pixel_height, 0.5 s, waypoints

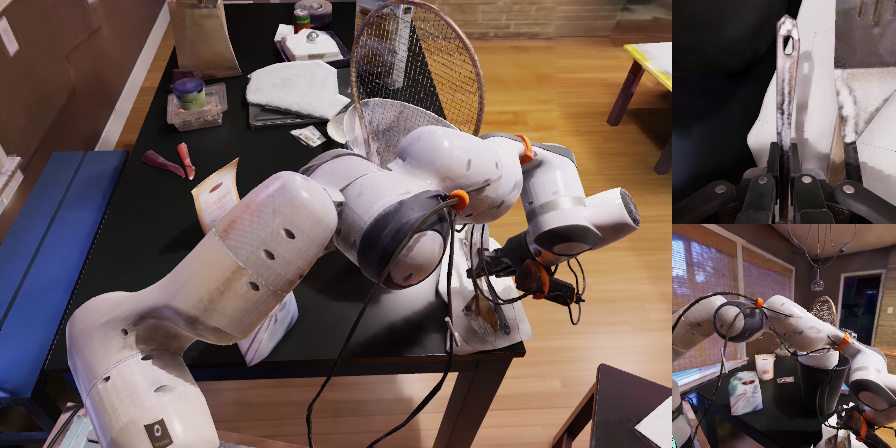R 294 840 686, -54 81 25, 84 52 13, 9. Camera 903, 0 71 70, 100 0 0

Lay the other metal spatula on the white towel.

R474274061497502502517
